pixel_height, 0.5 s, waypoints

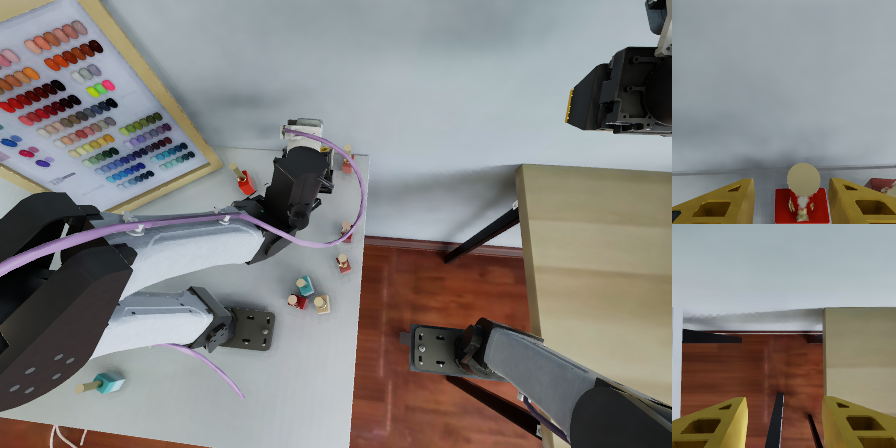R 278 295 226, 3 88 48, 100 1 -9, 34. L -77 514 323, 9 43 90, 99 4 -12, 33. Camera 606, -5 95 31, 100 6 0

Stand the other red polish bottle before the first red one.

R601109311500500500501 L284135162486493499501
